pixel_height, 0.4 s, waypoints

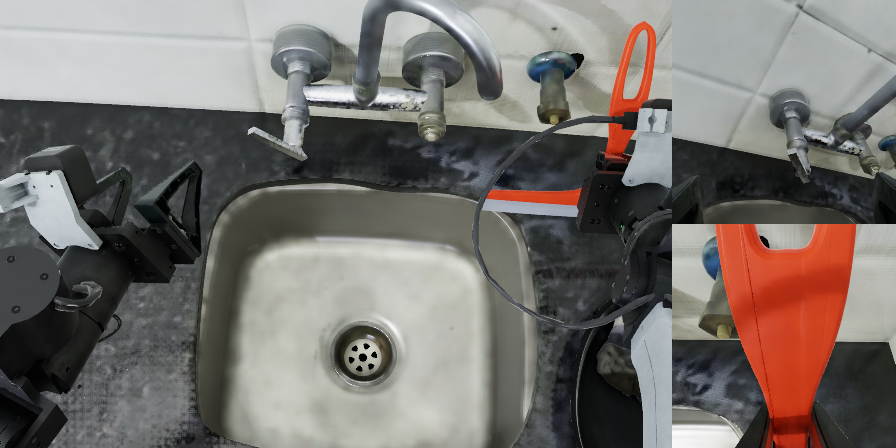R 289 642 331, 4 57 82, 100 1 -5, 18. L -162 549 266, 31 22 93, 86 -48 -17, 83. Camera 1023, 0 93 38, 100 0 0

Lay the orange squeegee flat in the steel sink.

R515284362441501503482 L153180474500500500501
